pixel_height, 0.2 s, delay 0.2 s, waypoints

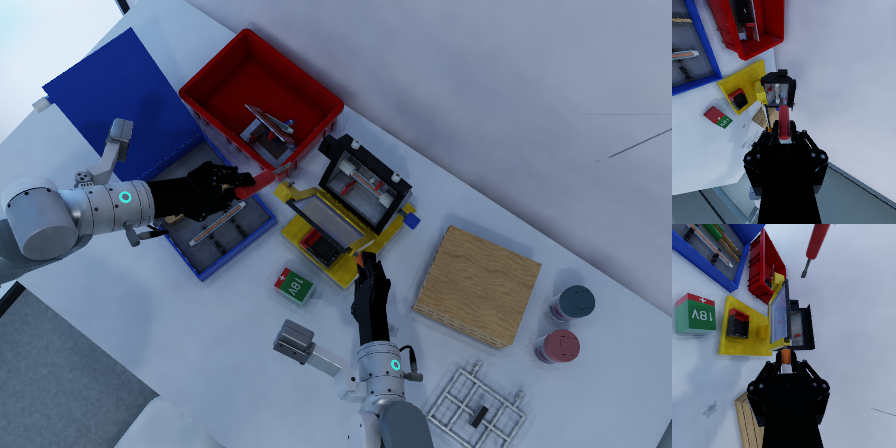R 45 876 205, -6 34 94, 31 -89 34, 17. L -127 785 292, 78 53 34, 38 -83 42, 20. Camera 1030, 0 96 29, 100 0 0

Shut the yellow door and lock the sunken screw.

R390234173500501499483 L243186246500500500480
